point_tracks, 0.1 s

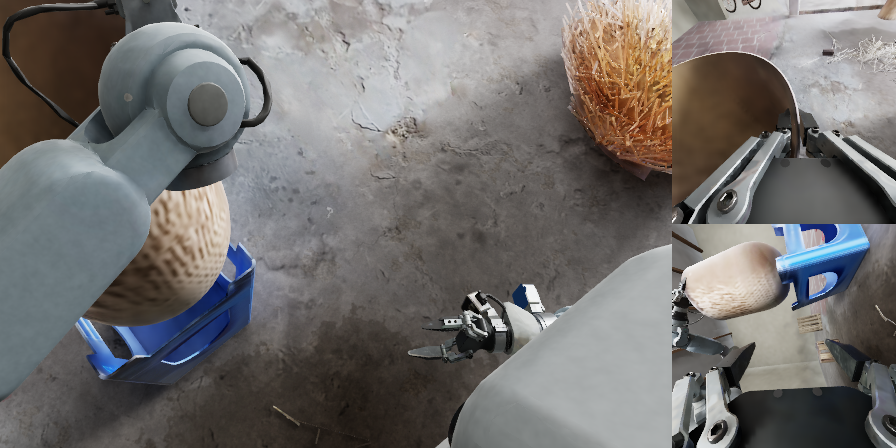R 133 194 942, -99 2 -17, -12 62 78, 95. L -198 -201 633, -31 -39 86, 93 -29 21, 10. Camera 1201, 0 -45 -90
0: (484.0, 336.7, 0.962)
1: (424.5, 323.8, 0.897)
2: (408.4, 355.5, 0.987)
10: (163.9, 58.8, 0.529)
11: (171.9, 40.8, 0.636)
12: (144.8, 46.9, 0.630)

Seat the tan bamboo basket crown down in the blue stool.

0: (484.0, 336.5, 0.962)
1: (424.6, 323.5, 0.897)
2: (408.4, 355.2, 0.987)
10: (174.0, 64.1, 0.545)
11: (173.3, 48.7, 0.651)
12: (155.7, 52.1, 0.646)
